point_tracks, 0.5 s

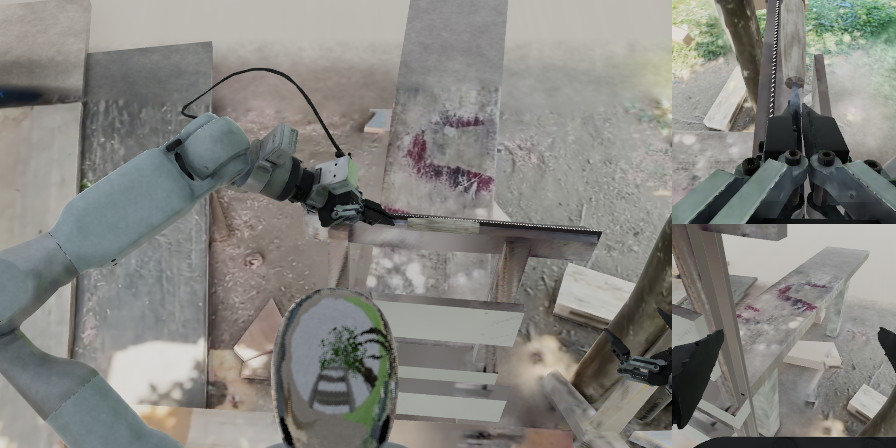R 455 146 1284, -36 -57 74, 93 -30 22, 92. L 84 -5 1285, 86 34 39, -10 85 -52, 6. Camera 1856, 0 -60 -80
0: (684.1, 374.4, 1.195)
1: (600.6, 331.2, 1.271)
2: (662.7, 307.7, 1.297)
10: (323.1, 193.1, 1.238)
11: (389.9, 227.7, 1.278)
12: (391.0, 213.4, 1.292)

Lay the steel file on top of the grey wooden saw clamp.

10: (323.9, 193.1, 1.239)
11: (390.1, 231.6, 1.276)
12: (391.8, 210.4, 1.296)
